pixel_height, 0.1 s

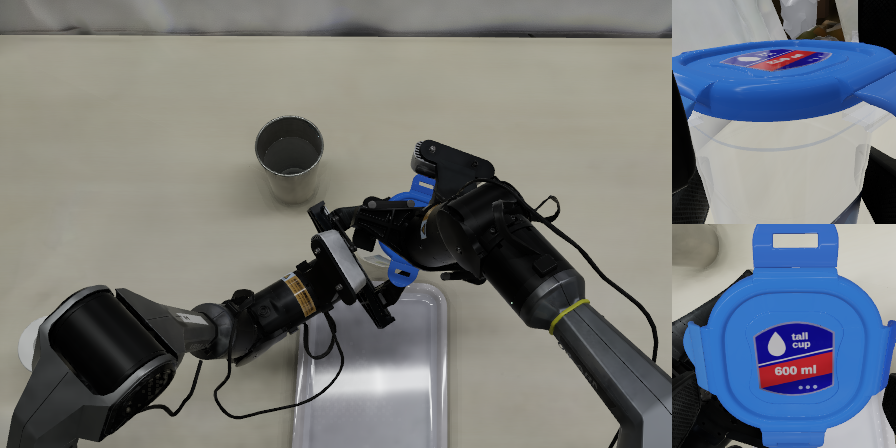R 84 801 296, -19 95 26, 94 25 -23, 98. L 74 855 327, 82 8 56, 52 30 -80, 76. Camera 994, 0 93 37, 100 0 0

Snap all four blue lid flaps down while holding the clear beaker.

R408246187500499499501 L398236140500500500474
